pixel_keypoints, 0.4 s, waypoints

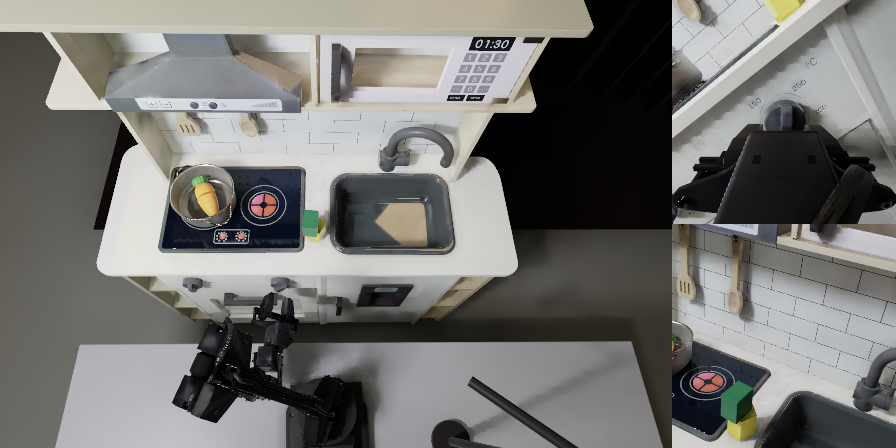R -114 153 801, 4 -83 56, 79 36 49, 31. Camera 1051, 2 -42 -91

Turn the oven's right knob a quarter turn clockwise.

R436710507434612506453622501
